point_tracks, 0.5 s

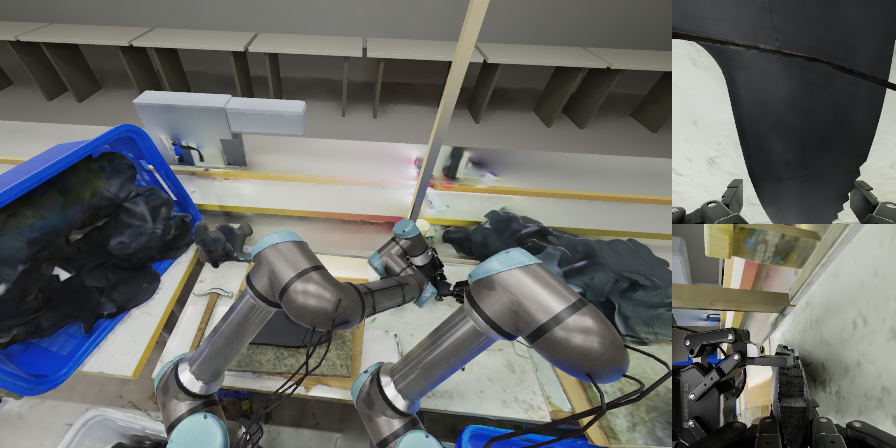R 395 237 1033, -86 -7 51, 29 75 60, 22. L 383 238 1037, 55 72 42, 39 -67 64, 87. Camera 986, 2 -68 -73
0: (483.7, 297.0, 0.971)
1: (445.9, 286.6, 1.020)
2: (446.6, 293.7, 1.045)
10: (428.7, 268.1, 0.986)
11: (444.7, 278.4, 1.071)
12: (440.1, 302.6, 1.003)

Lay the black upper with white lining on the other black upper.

0: (483.7, 297.0, 0.971)
1: (446.1, 288.5, 1.027)
2: (446.5, 291.9, 1.039)
10: (427.7, 261.3, 0.961)
11: (444.2, 272.3, 1.045)
12: (439.3, 296.8, 0.977)
